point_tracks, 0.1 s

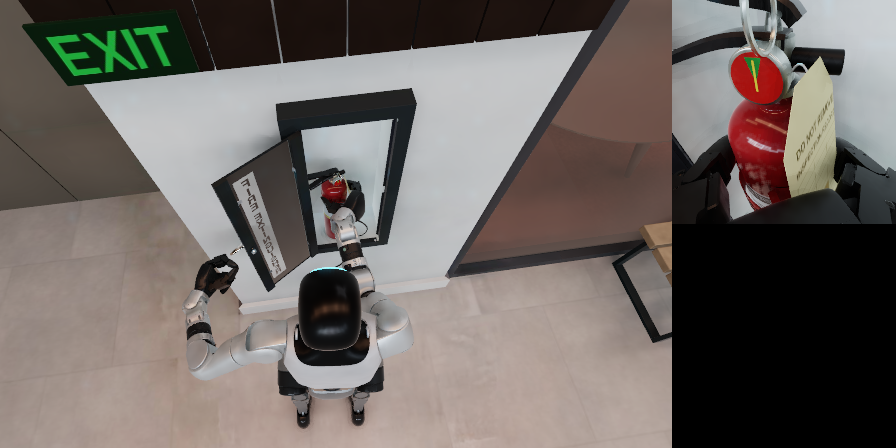R -4 -102 1201, -66 -47 59, 73 -59 35, 74, tips -16 41 135, -18 128 129, -48 46 59. L -276 125 1111, 97 -24 -7, -18 -85 49, 0, tips -1 80 121, 0 86 128, 45 45 60. Camera 1946, -2 -48 -87
0: (362.3, 208.0, 1.130)
1: (323.1, 199.1, 1.184)
2: (345.8, 181.7, 1.217)
3: (-0.016, 0.041, 0.135)
4: (-0.018, 0.128, 0.129)
5: (-0.048, 0.046, 0.059)
10: (197.0, 278.5, 1.119)
11: (237.2, 265.2, 1.116)
12: (237.6, 271.7, 1.106)
13: (-0.001, 0.080, 0.121)
14: (0.000, 0.086, 0.128)
15: (0.045, 0.045, 0.060)

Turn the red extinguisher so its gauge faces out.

0: (359.8, 209.6, 1.124)
1: (326.9, 194.3, 1.190)
2: (345.9, 183.3, 1.209)
10: (196.9, 278.5, 1.118)
11: (237.1, 265.2, 1.116)
12: (237.6, 271.7, 1.106)
14: (0.001, 0.086, 0.128)
